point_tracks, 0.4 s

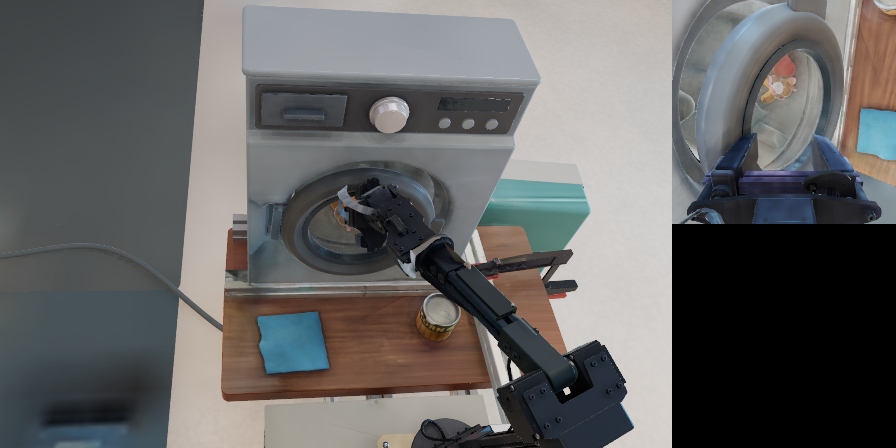R 43 -11 827, -16 -1 99, 0 100 1, 47. Camera 922, 11 -61 -78
0: (387.9, 215.6, 0.708)
1: (366.9, 192.3, 0.826)
2: (366.9, 240.2, 0.827)

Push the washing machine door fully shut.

0: (385.8, 228.6, 0.684)
1: (366.7, 196.1, 0.798)
2: (365.4, 232.5, 0.805)
